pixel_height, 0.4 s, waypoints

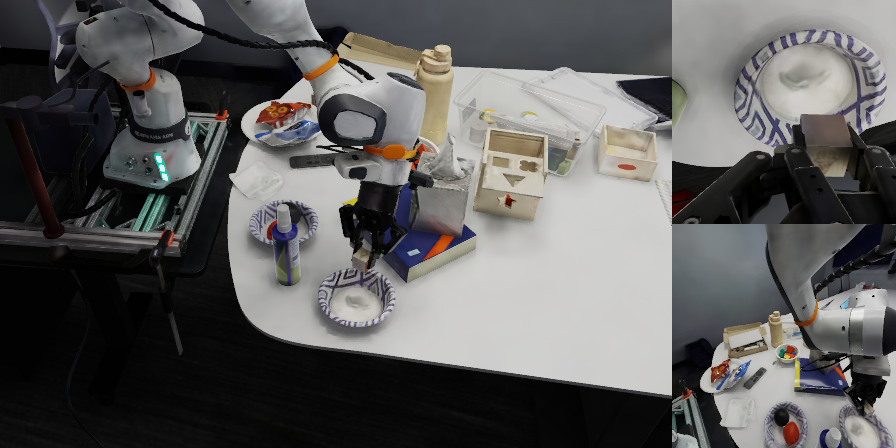R 54 852 803, -18 94 -30, 82 -2 -57, 31. Camera 969, 0 69 73, 100 0 0

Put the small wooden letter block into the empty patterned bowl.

R365264103501500502469
